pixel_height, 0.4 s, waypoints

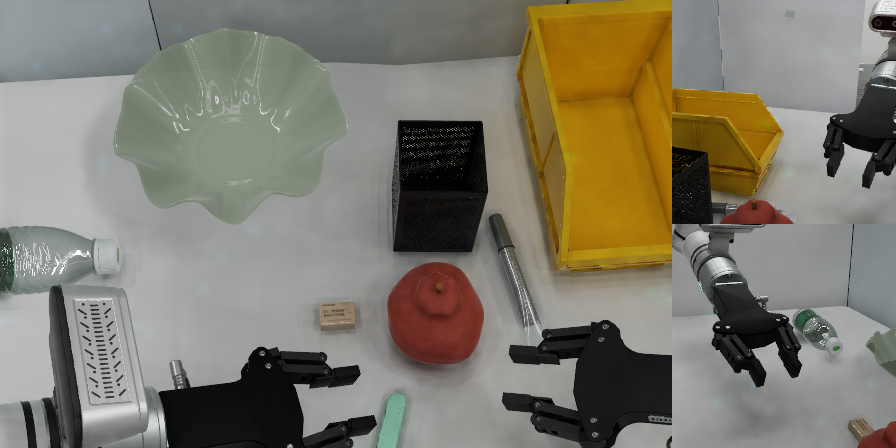R 138 653 236, -90 37 22, 22 -3 97, 29. L 8 647 217, 90 35 25, 28 -3 -96, 27. Camera 760, 0 87 49, 100 0 0

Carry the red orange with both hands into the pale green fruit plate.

R537355101530508458499 L348370104528492544499
